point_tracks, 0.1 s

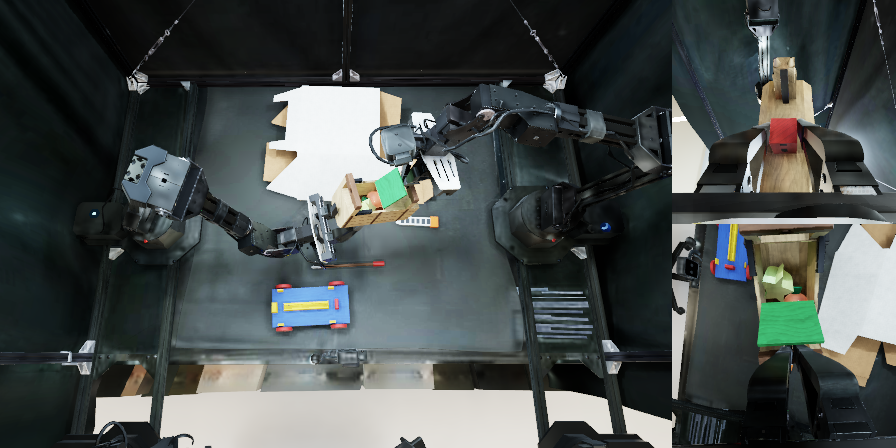R 131 -80 787, -40 41 82, -23 -91 34, 0. L 53 -17 891, 94 -28 -21, -21 -93 30, 22. Camera 1022, 0 -30 -95
0: (444.8, 145.4, 0.688)
1: (407.3, 186.1, 0.783)
2: (404.2, 176.8, 0.790)
10: (308.8, 231.7, 0.916)
11: (358.5, 207.0, 0.897)
12: (363.1, 225.3, 0.885)

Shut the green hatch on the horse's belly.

0: (439.5, 147.1, 0.686)
1: (396.2, 188.0, 0.772)
2: (393.1, 178.6, 0.779)
10: (308.9, 231.8, 0.916)
11: (359.7, 211.8, 0.894)
12: (361.9, 220.5, 0.888)
